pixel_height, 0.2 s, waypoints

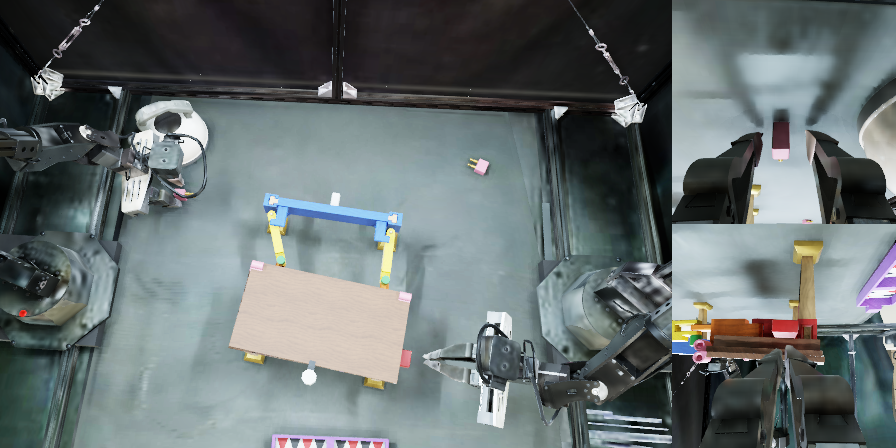R 152 787 75, -85 50 17, -20 0 -98, 0. L -286 909 396, 50 87 -1, 2 0 100, 35. Camera 924, 1 94 35, 100 -1 0

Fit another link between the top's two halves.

R431360137500500501500 L179194013499502501501
